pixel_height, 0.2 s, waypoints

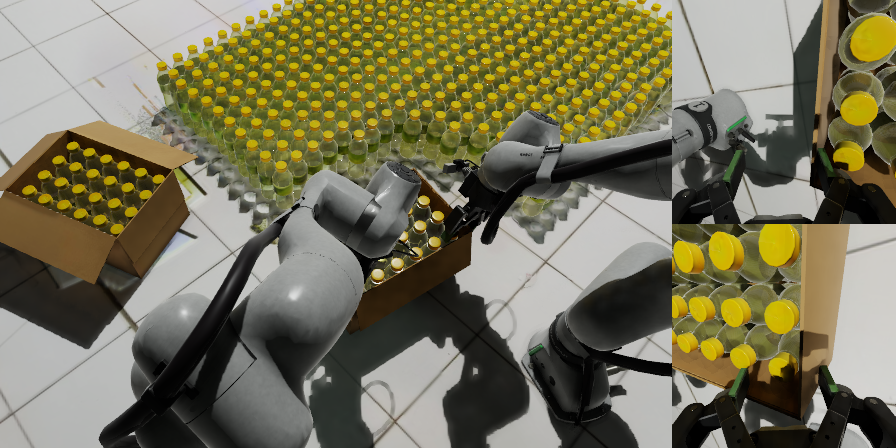R 304 1020 670, -36 90 -24, 75 43 50, 80. L 11 989 496, -35 90 -24, 76 43 49, 80. Camera 1191, 1 82 57, 100 -2 0

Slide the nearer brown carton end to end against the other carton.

R449242180500501501499 L315303194499502502499
